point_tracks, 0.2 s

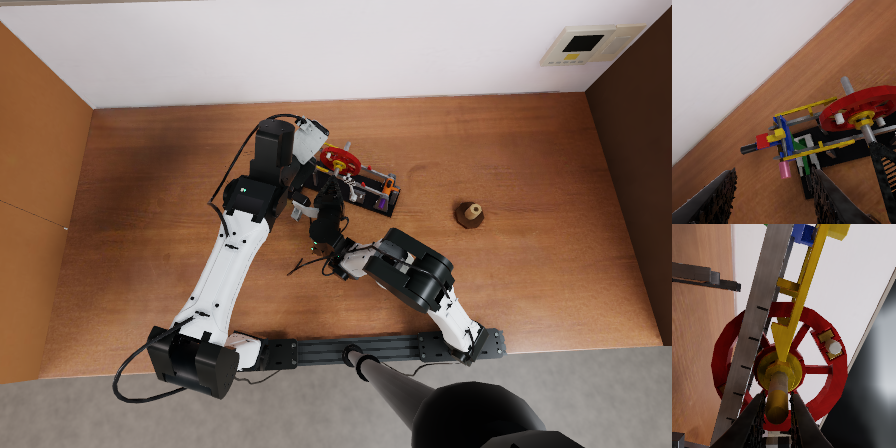R -7 -110 892, 11 -94 34, -11 -35 -93, 12. L -83 -165 744, 16 -53 83, 77 59 24, 40. Camera 949, 0 -31 -95
0: (327.9, 224.9, 0.852)
1: (334.1, 183.7, 0.907)
2: (332.7, 177.9, 0.877)
10: (280.9, 169.3, 0.644)
11: (308.3, 155.5, 0.751)
12: (285.9, 137.3, 0.737)

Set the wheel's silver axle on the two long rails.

0: (329.5, 225.5, 0.858)
1: (335.0, 183.6, 0.908)
2: (334.2, 180.0, 0.889)
10: (281.0, 169.3, 0.644)
11: (308.4, 155.5, 0.751)
12: (286.0, 137.3, 0.737)
